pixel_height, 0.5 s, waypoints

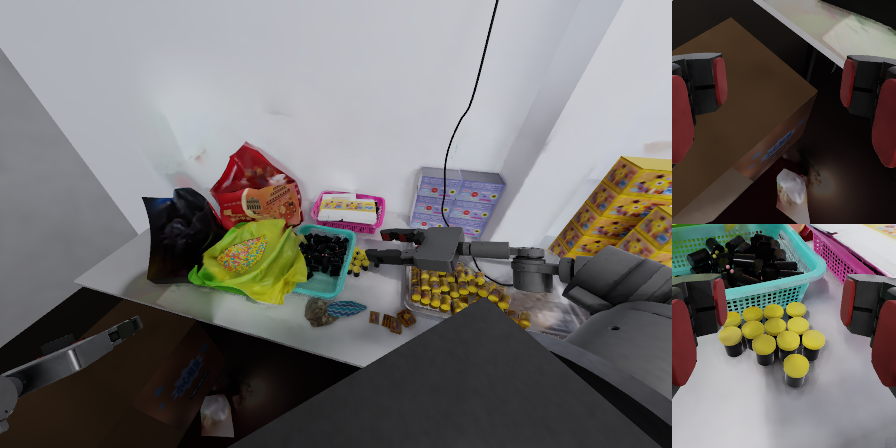R 152 619 641, -75 42 51, 56 -1 83, 106. L -667 652 315, -35 68 64, 88 1 47, 106. Base. Head -27 38. Camera 756, -1 63 78, 100 2 0

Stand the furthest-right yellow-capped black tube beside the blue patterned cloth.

R390262060496509497500 L109335104 B500500500 E500500
